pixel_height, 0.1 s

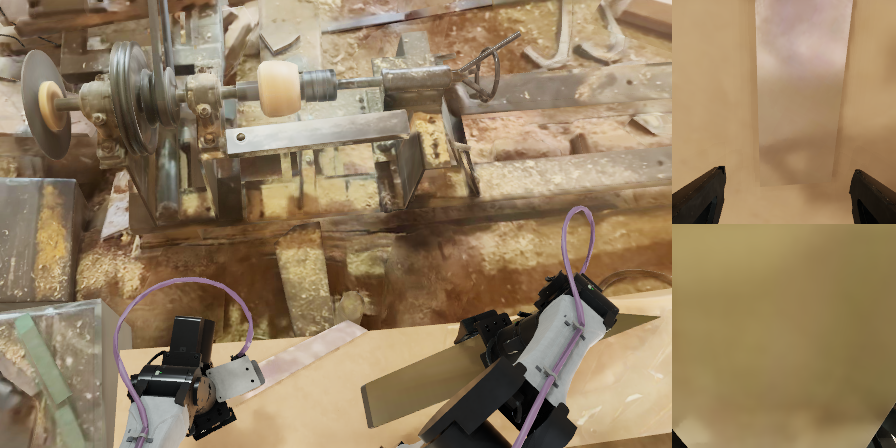R 218 901 103, -41 90 -15, 36 1 -93, 75. L -210 951 56, -2 100 2, 46 3 -89, 64. Camera 1011, 0 93 36, 100 0 0

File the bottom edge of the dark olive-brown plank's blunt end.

R472364111500500500459 L208401059497499501499
